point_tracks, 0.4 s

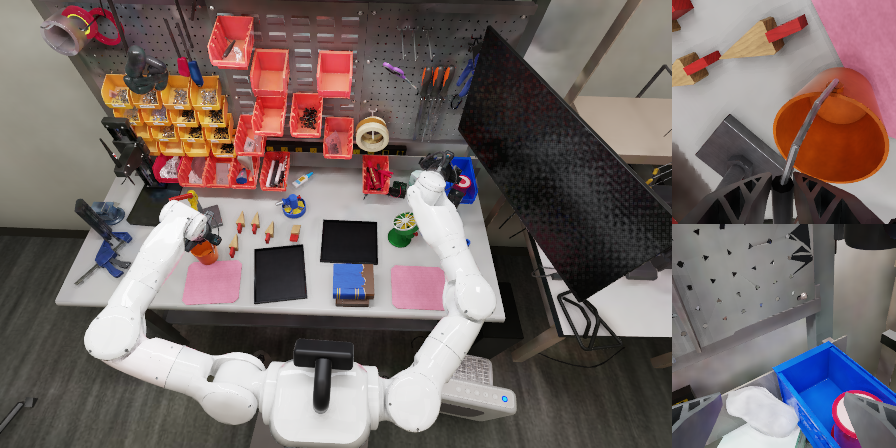R 376 -208 1230, 43 -44 79, 84 50 -19, 66. L -454 36 1218, -17 17 97, -47 85 -23, 11. Camera 1198, 1 -54 -84
0: (437.2, 175.4, 1.136)
1: (433.4, 158.2, 1.239)
2: (455.8, 169.9, 1.222)
10: (196.4, 229.0, 1.102)
11: (201.1, 238.4, 1.215)
12: (206.2, 230.7, 1.222)

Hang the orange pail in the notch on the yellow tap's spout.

0: (437.3, 175.4, 1.136)
1: (433.4, 158.3, 1.239)
2: (455.7, 169.9, 1.223)
10: (190.3, 233.3, 1.080)
11: (199.2, 237.4, 1.198)
12: (202.1, 232.1, 1.200)
